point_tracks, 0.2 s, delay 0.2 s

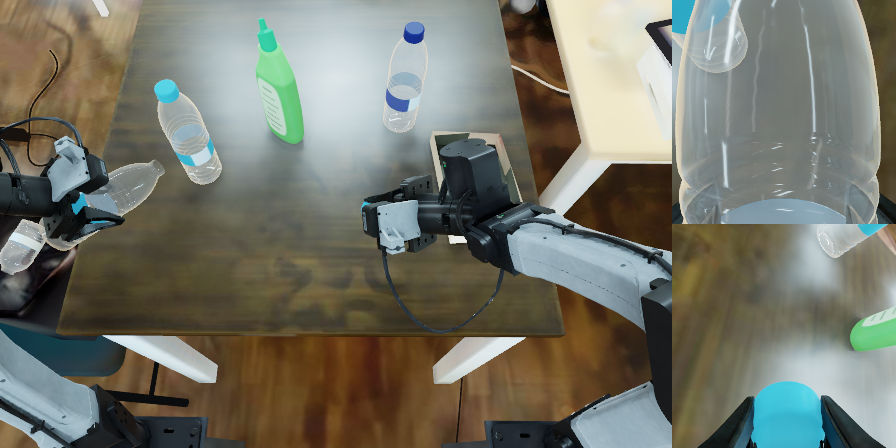R 59 -20 737, -75 -6 66, -13 -96 -23, 32. L -357 -32 746, 61 6 79, 40 84 -37, 60. Camera 749, -1 -43 -90
0: (443.5, 214.4, 0.658)
1: (376.0, 226.9, 0.743)
2: (372.3, 194.8, 0.731)
10: (24.1, 195.4, 0.652)
11: (115.8, 224.8, 0.732)
12: (104.6, 183.0, 0.761)

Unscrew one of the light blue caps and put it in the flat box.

0: (463.3, 197.0, 0.659)
1: (401.1, 208.9, 0.755)
2: (398.5, 183.6, 0.748)
10: (-13.5, 202.2, 0.665)
11: (83.3, 220.2, 0.743)
12: (70.4, 189.5, 0.773)
